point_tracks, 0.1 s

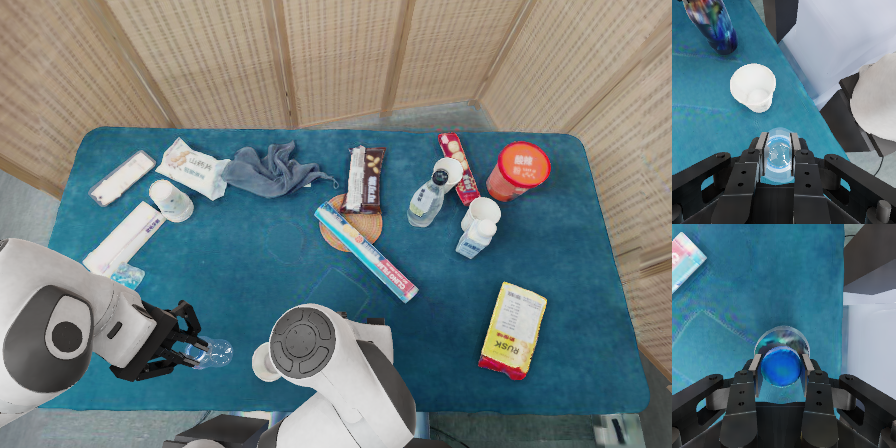R 16 239 657, 15 38 91, -1 93 -38, 32. L -244 220 622, 40 55 73, -51 80 -32, 19. Camera 849, 1 -36 -93
0: (334.5, 352.0, 0.548)
1: (344.8, 340.6, 0.667)
2: (344.8, 370.9, 0.647)
10: (137.4, 328.6, 0.534)
11: (186.6, 362.3, 0.616)
12: (200.8, 341.7, 0.628)

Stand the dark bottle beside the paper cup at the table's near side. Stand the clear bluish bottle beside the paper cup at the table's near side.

0: (332.2, 348.0, 0.556)
1: (344.0, 344.8, 0.670)
2: (343.8, 356.3, 0.663)
10: (138.0, 326.2, 0.540)
11: (190.7, 355.4, 0.624)
12: (198.1, 344.8, 0.630)
